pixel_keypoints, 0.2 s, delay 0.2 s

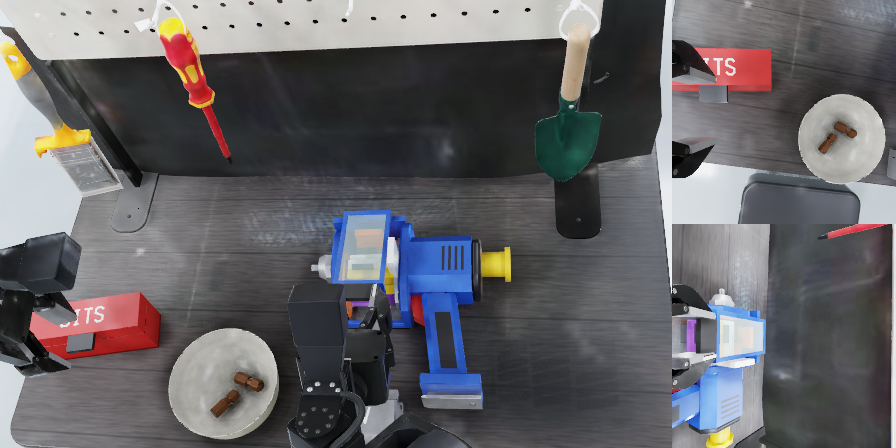R 22 82 837, 15 -54 83, 98 -3 -20, 32. L -302 127 872, 37 47 80, 6 85 -52, 50. Camera 856, -19 -51 -84

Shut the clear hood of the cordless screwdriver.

R508760519503639516546638517 L147609500220716501228633499
